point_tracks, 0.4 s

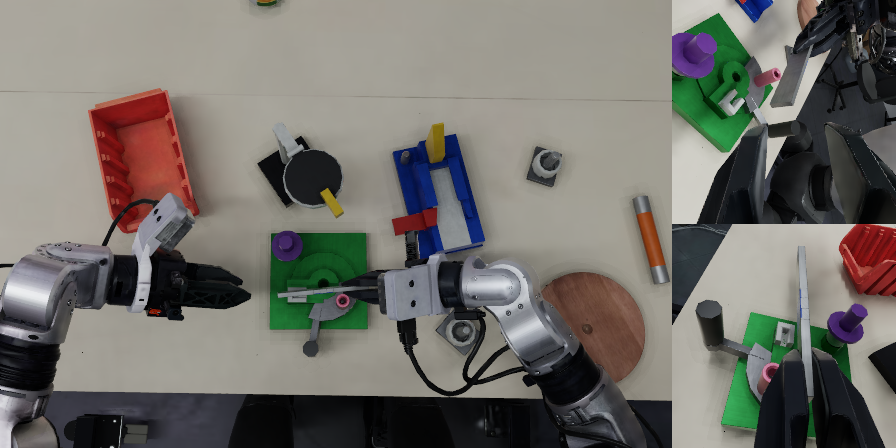R 19 72 749, -90 8 43, -9 -100 0, 5. L -107 69 708, 89 11 43, 37 35 -86, 32. Camera 851, 0 -21 -98
0: (455.7, 283.6, 0.697)
1: (353.3, 298.8, 0.749)
2: (351.4, 277.0, 0.749)
10: (120.3, 279.4, 0.656)
11: (242.2, 298.9, 0.685)
12: (230.5, 278.0, 0.730)

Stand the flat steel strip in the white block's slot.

0: (466.9, 278.3, 0.733)
1: (370.6, 294.8, 0.788)
2: (370.2, 278.1, 0.793)
10: (112.4, 282.9, 0.649)
11: (236.6, 294.2, 0.684)
12: (222.4, 271.0, 0.727)
